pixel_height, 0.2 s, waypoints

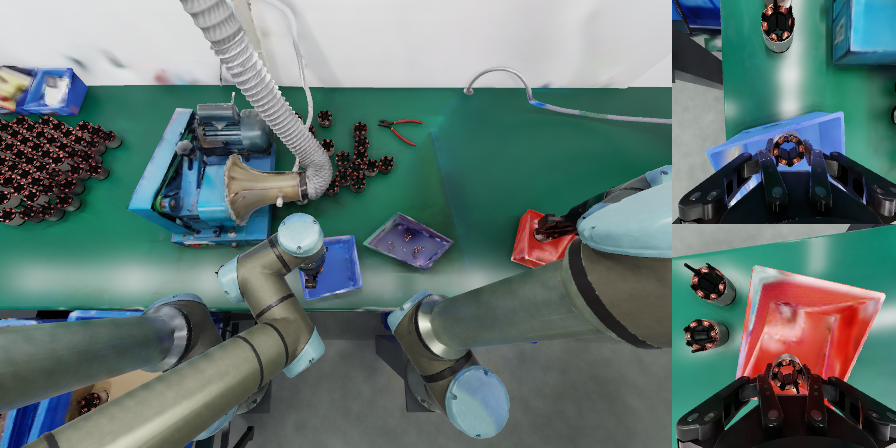R 626 751 230, -1 100 0, -99 -1 17, 50. L -60 750 129, 1 100 0, -1 0 100, 50. Camera 788, 0 95 32, 100 0 0

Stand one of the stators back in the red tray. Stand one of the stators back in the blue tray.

R547233034500500500485 L314267035500500500485
